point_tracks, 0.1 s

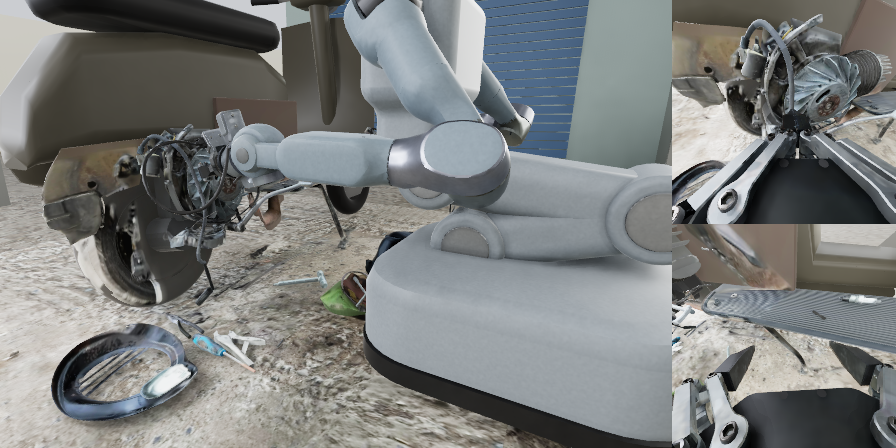R 67 -236 1540, -80 53 27, 16 -24 96, 101. L -311 -116 924, -61 5 79, 74 -33 58, 0. Camera 551, -1 -96 -26
0: (378.7, 145.8, 1.507)
1: (351.2, 165.2, 1.481)
2: (355.0, 162.3, 1.598)
10: (223.1, 166.5, 0.829)
11: (207.8, 173.7, 0.930)
12: (199.8, 175.9, 0.918)

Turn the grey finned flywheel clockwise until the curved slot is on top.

10: (233.5, 165.0, 0.860)
11: (216.9, 168.6, 0.960)
12: (209.4, 171.0, 0.948)
